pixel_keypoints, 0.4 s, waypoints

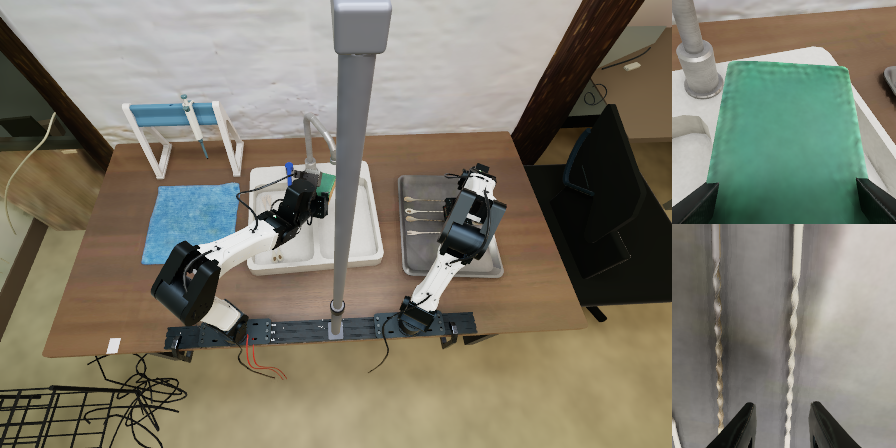R 375 3 1077, -2 47 88, 3 88 -47, 29. L -50 -90 968, 34 -44 83, 94 19 -28, 57. Camera 999, 1 -48 -88

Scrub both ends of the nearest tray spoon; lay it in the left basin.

R627474499612492501615515496 L465478501487454506476452494
